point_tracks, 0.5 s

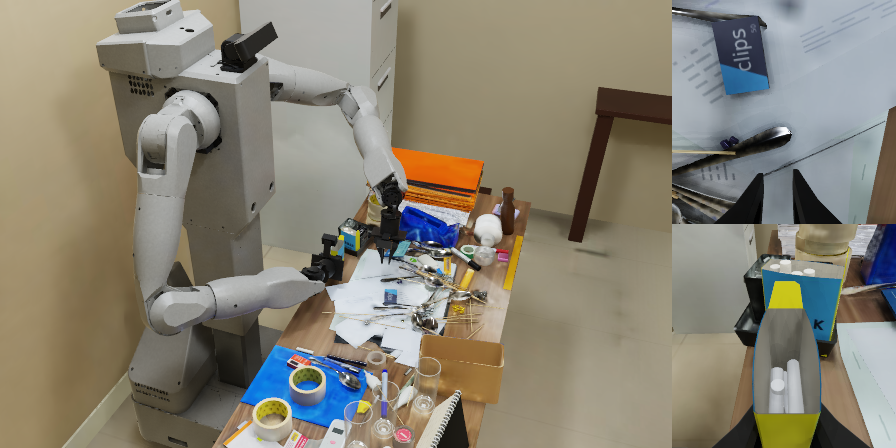R 1 109 2092, 33 -27 91, 94 19 -28, 25. L 151 110 2009, -8 93 36, -97 -15 17, 18. Camera 1310, 0 -83 -56
0: (323.2, 271.2, 1.983)
1: (329.5, 257.0, 2.098)
2: (343.1, 260.0, 2.086)
10: (390.2, 223.3, 1.965)
11: (379.8, 259.3, 2.012)
12: (392.2, 261.3, 2.006)

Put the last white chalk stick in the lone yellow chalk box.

0: (323.2, 271.2, 1.983)
1: (330.0, 257.1, 2.098)
2: (342.6, 259.9, 2.086)
10: (422.8, 239.9, 1.916)
11: (413.4, 274.1, 1.976)
12: (426.0, 275.3, 1.972)
